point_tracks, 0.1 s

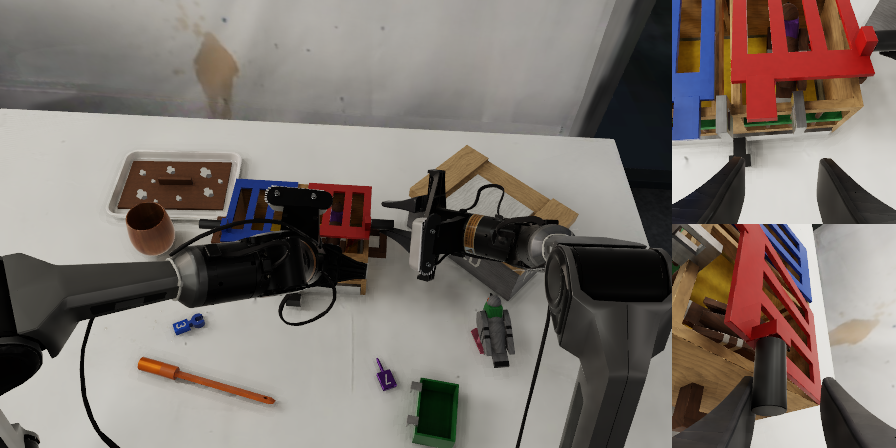R 84 -10 893, -80 -18 58, 6 -98 -21, 35. L -33 52 802, 13 6 99, 98 13 -13, 39. Camera 821, 0 -64 -77
0: (462.4, 232.1, 0.824)
1: (389.2, 235.0, 0.899)
2: (392.1, 200.4, 0.887)
10: (295.5, 261.8, 0.684)
11: (333.1, 264.3, 0.798)
12: (291.8, 258.6, 0.806)

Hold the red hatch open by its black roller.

0: (456.2, 241.7, 0.832)
1: (382.9, 246.9, 0.903)
2: (385.2, 211.7, 0.893)
10: (290.5, 263.8, 0.685)
11: (326.6, 267.1, 0.801)
12: (285.3, 261.6, 0.807)
